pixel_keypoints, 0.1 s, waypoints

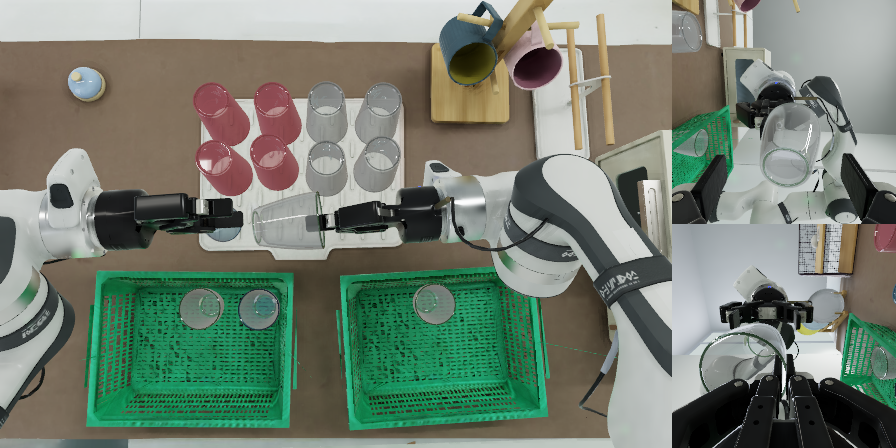R -28 0 589, -100 9 -4, -3 13 99, 6. L -124 -13 562, 100 -5 8, 7 -13 -99, 87. Camera 879, 2 -11 -99

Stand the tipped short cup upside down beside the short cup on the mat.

R561474509473483508473485497 L305490500390468483408486494
